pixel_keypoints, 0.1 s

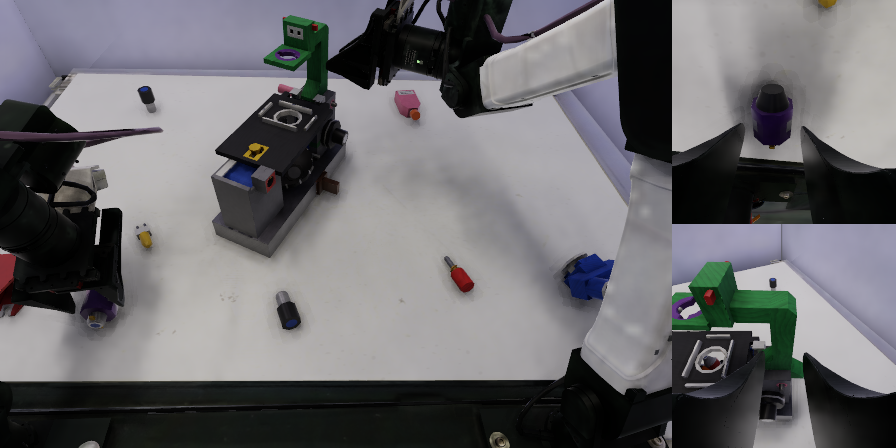R 8 -253 585, -91 -34 25, 42 -68 60, 38. L -307 91 492, -6 42 91, 98 -13 12, 57. Camera 483, 3 -65 -76

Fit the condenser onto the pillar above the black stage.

R581280500496264498514237502 L203572519295608515228622513
